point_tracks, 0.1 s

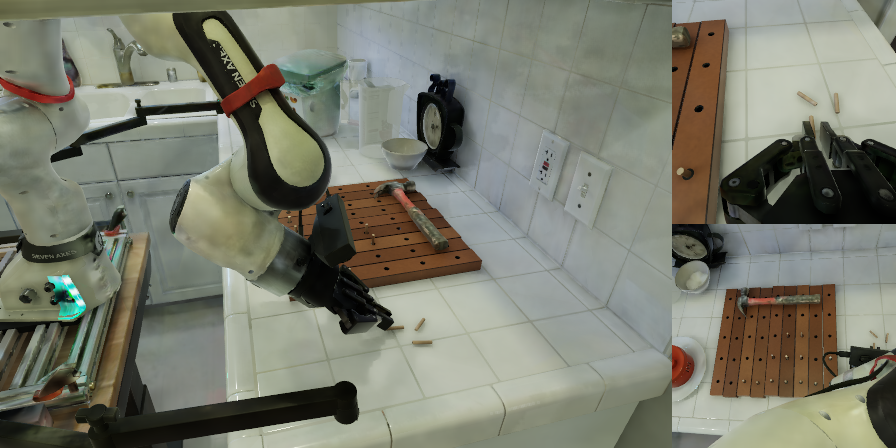R 72 145 677, 77 49 41, 12 52 -85, 15. Camera 500, 0 -86 -52
0: (321.8, 284.2, 0.628)
1: (380.6, 310.0, 0.691)
2: (385.3, 325.8, 0.662)

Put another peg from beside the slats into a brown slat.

0: (322.4, 285.7, 0.627)
1: (381.9, 310.6, 0.690)
2: (386.9, 326.1, 0.661)
